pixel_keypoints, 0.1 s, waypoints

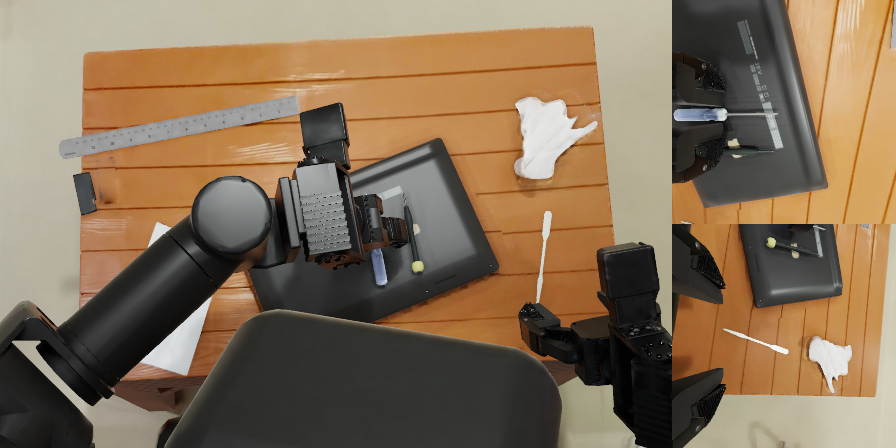R 273 89 1011, -9 -28 95, 98 -18 4, 70. L 47 24 1083, 25 15 96, 96 -20 -21, 20. Camera 1106, 0 -23 -97

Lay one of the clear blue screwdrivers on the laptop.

R770675500691624500769602500 L516508500554522499521532500
